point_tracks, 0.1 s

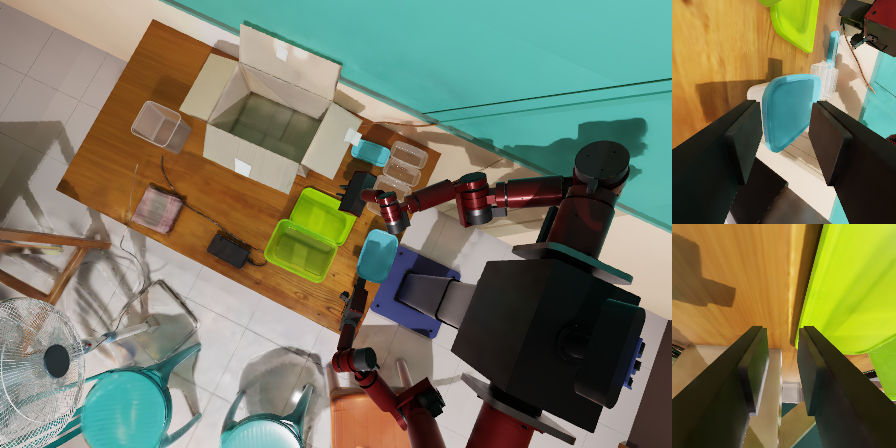R 24 -118 1245, -46 -15 87, -41 91 -6, 21. L 81 212 1175, 24 -68 69, 22 -66 -72, 35. Camera 1305, 0 -12 -99
0: (359.8, 194.1, 1.140)
1: (344.9, 186.6, 1.246)
2: (340.3, 196.7, 1.243)
10: (352.2, 315.6, 1.091)
11: (361.8, 281.3, 1.155)
12: (357.4, 289.7, 1.195)

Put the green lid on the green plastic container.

0: (359.8, 194.1, 1.140)
1: (344.8, 186.7, 1.246)
2: (340.4, 196.6, 1.244)
10: (340.9, 316.6, 1.061)
11: (349.1, 281.5, 1.131)
12: (344.2, 290.9, 1.168)
